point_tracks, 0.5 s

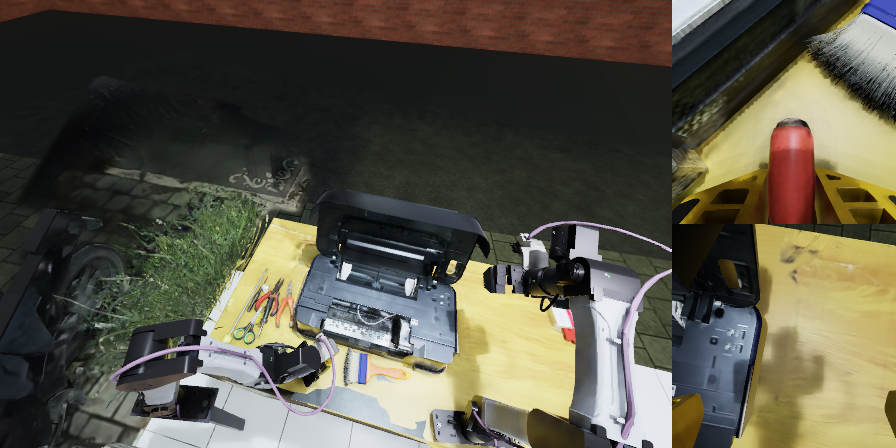R 428 142 661, 2 22 98, 100 5 -3, 94. L -37 408 823, 56 21 80, 51 67 -54, 21. Camera 904, 3 -65 -76
0: (547.7, 281.6, 0.544)
1: (487.4, 280.8, 0.663)
2: (535.0, 283.5, 0.660)
10: (297.1, 366.0, 0.727)
11: (327.1, 364.3, 0.812)
12: (320.5, 351.6, 0.834)

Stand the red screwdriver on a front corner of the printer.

10: (297.3, 364.8, 0.714)
11: (326.5, 359.9, 0.804)
12: (323.3, 353.7, 0.815)
